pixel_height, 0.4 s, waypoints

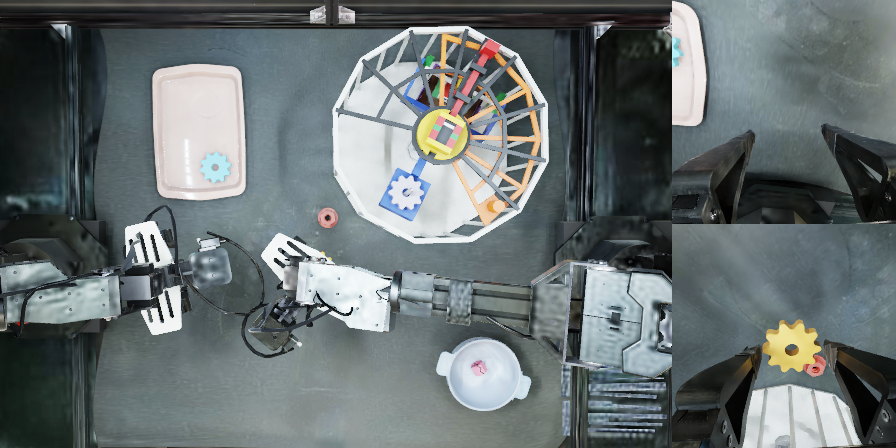R -24 820 -94, -3 100 -7, -78 2 62, 52. L -237 803 -91, 10 99 2, 23 0 -97, 60. Camera 897, 1 100 -3, 100 -1 0

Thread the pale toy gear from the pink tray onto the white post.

R330259190502498504487 L177268094500500500501
